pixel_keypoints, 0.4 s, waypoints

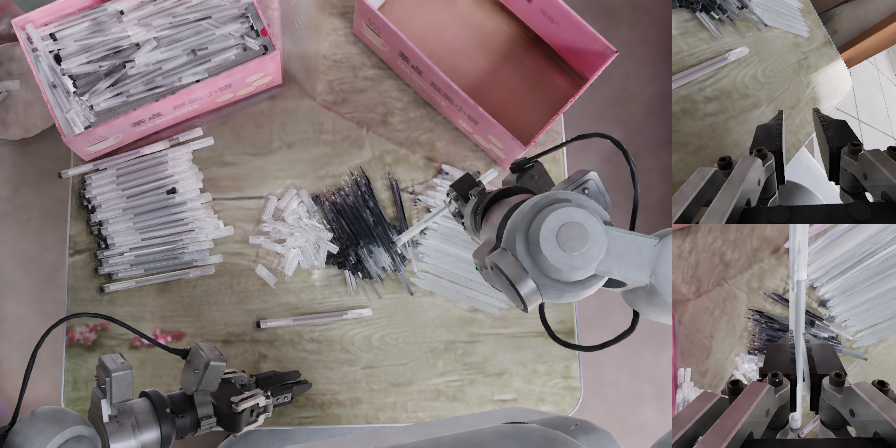R 134 -21 1060, -20 -10 97, 56 80 20, 9. L -45 189 1090, 83 -14 53, 55 33 -77, 19. Camera 1204, 0 -16 -99

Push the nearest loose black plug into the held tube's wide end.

R690268519659265520663290517 L372773500472749498453724501
